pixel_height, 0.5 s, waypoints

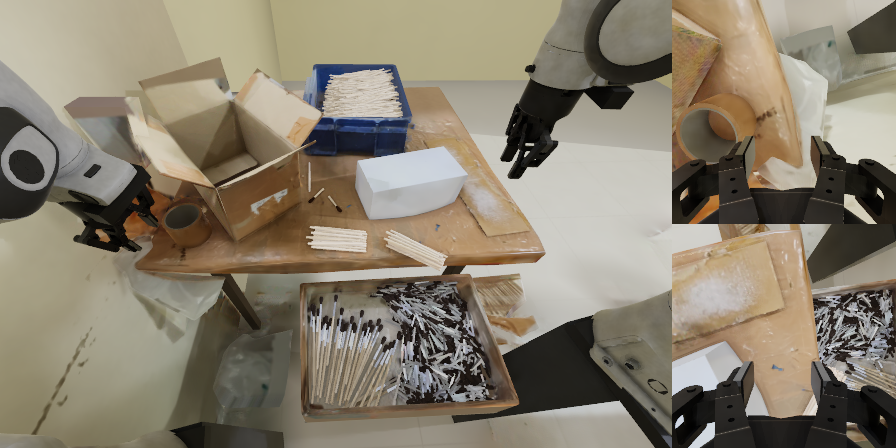R 346 331 422, 4 100 -3, -13 -2 -99, 46. L -372 407 307, -1 99 13, -25 12 -96, 46. Camera 561, 0 78 63, 100 0 0

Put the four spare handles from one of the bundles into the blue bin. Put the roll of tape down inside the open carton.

R463187184501523501499 L144221143509540512500
